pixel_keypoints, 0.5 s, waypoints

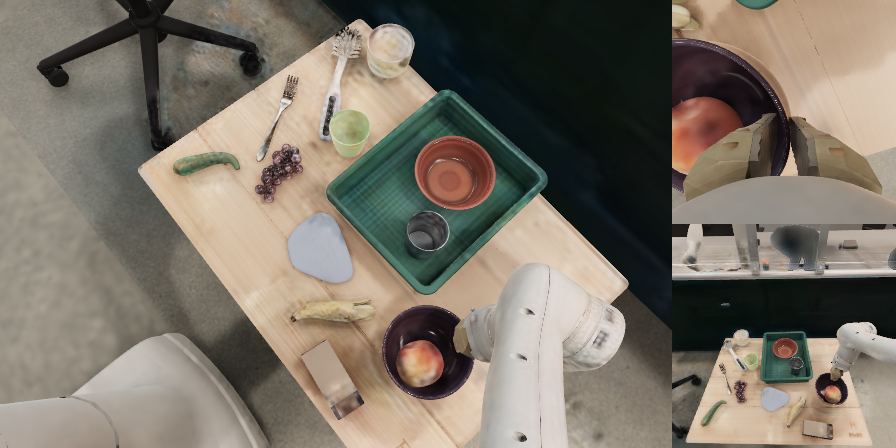R 209 194 805, -16 34 93, 97 -13 21, 10. Camera 934, -1 -31 -95

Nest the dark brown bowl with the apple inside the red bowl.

R687567414642589433654593427
